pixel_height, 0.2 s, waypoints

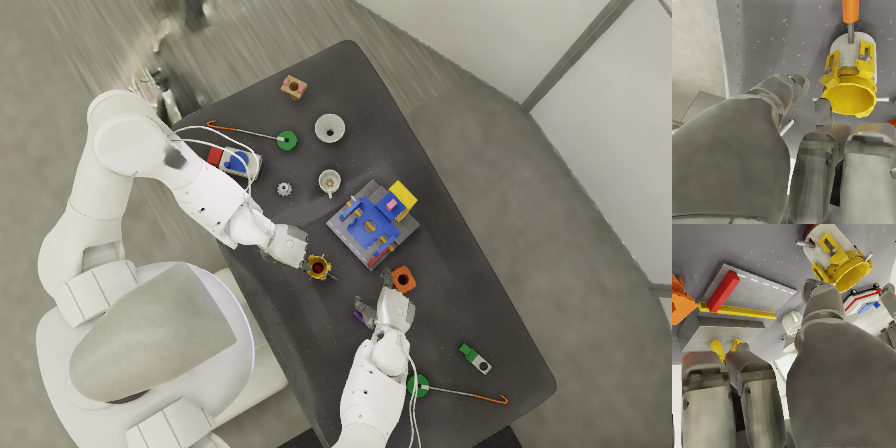R 86 1182 20, -28 91 29, -75 -2 -66, 73, tips -58 -55 199, -55 -140 198, -23 -77 97, -4 -81 91, 15 -88 82. L -110 1186 85, 4 99 -15, 100 -4 -4, 16, tips -41 85 194, -40 109 194, -21 75 100, -1 76 94, 18 83 84. Camera 1322, 0 99 16, 100 0 0

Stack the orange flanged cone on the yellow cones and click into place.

R379286139501447467514t498506499i497492499 L283257102468501479484t505509494i503491495
